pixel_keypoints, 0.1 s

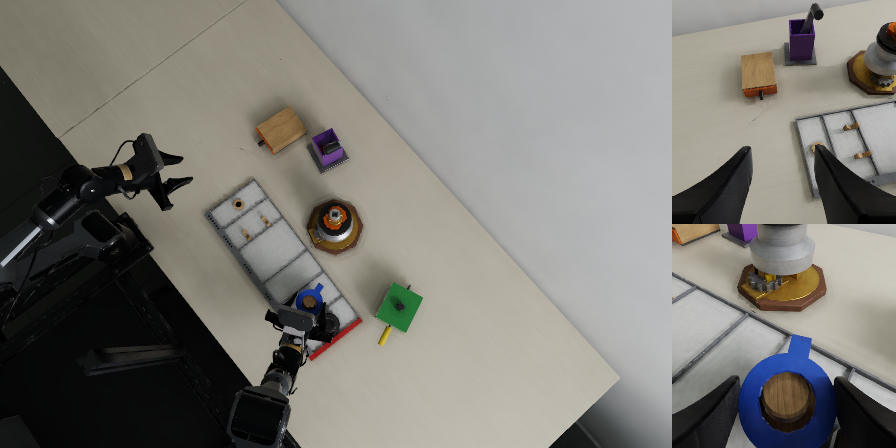R -65 191 1318, 28 -65 71, 94 33 -7, 66. L -341 -118 1207, 66 -20 72, 45 88 -17, 45. Camera 1387, 0 -20 -98

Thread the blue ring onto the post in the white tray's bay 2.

R458675501459607501489623502 L296431500354441500340400501
